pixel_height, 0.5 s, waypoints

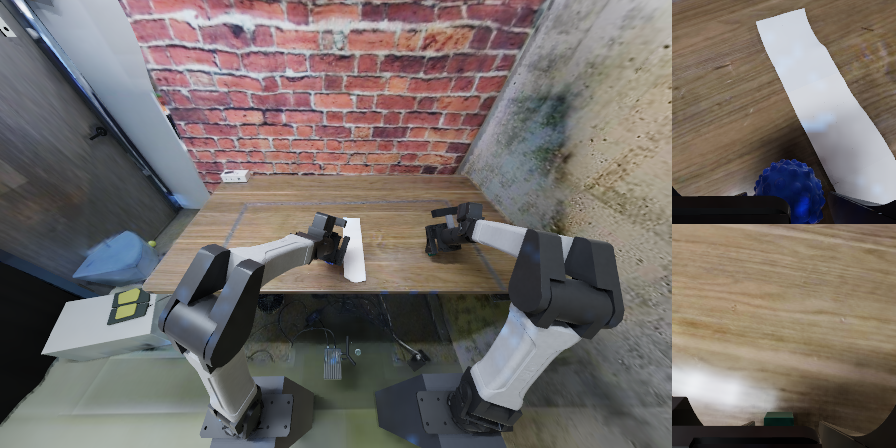R 382 601 438, -12 82 57, 98 1 19, 59. L -24 587 400, 26 76 59, 92 0 -40, 74. Camera 624, 0 72 70, 100 1 0

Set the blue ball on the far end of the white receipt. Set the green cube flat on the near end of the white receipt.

R433251019499501499500 L331256035500501500500
